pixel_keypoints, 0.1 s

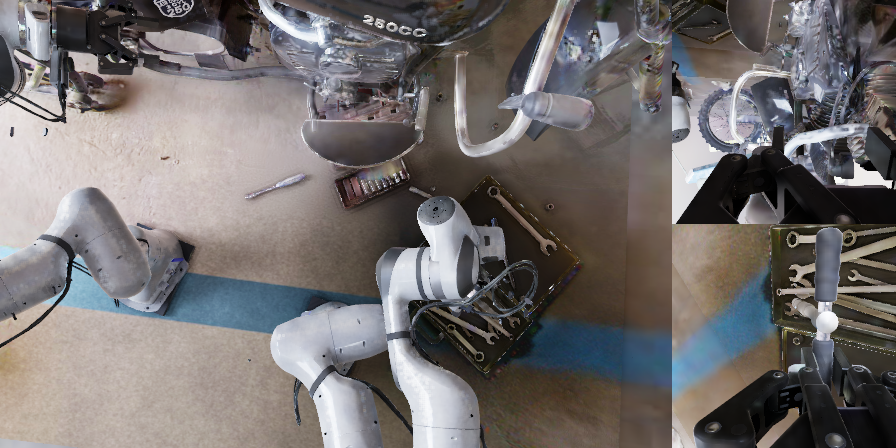R 328 134 1208, 44 46 77, -57 -52 64, 19. L -335 -339 991, 90 0 44, -7 -99 14, 68. Camera 1447, 0 -14 -99

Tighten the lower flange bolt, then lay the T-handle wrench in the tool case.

R640556508653596511646589501 L250213500320194500321264500
